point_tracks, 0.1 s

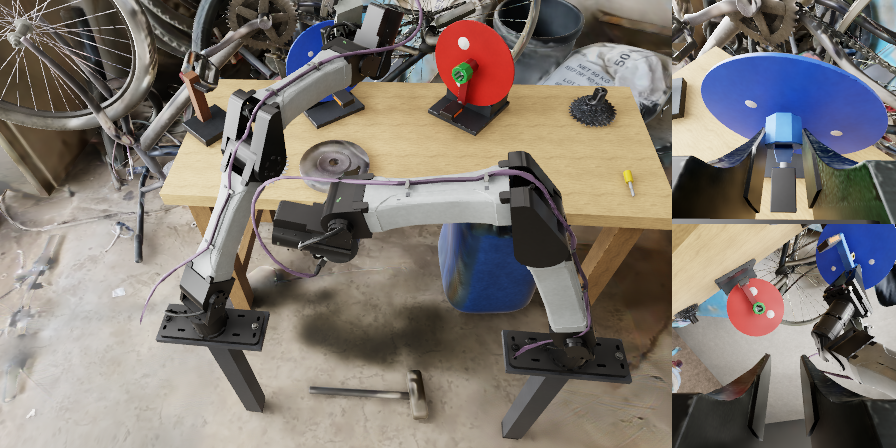R 48 -79 870, 13 -45 88, -83 -53 -15, 28. L -9 -371 1083, -49 -52 70, 85 -45 27, 32. Camera 1332, -6 -62 -78
0: (357.0, 207.6, 0.764)
1: (374.4, 186.4, 0.874)
2: (351.9, 171.6, 0.867)
10: (360.8, 71.3, 0.999)
11: (342.2, 50.8, 1.090)
12: (321.9, 59.2, 1.076)

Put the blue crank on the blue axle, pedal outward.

0: (357.1, 207.6, 0.764)
1: (374.4, 186.4, 0.874)
2: (352.1, 171.7, 0.867)
10: (367.5, 85.8, 1.021)
11: (341.6, 68.5, 1.109)
12: (334.0, 70.9, 1.102)
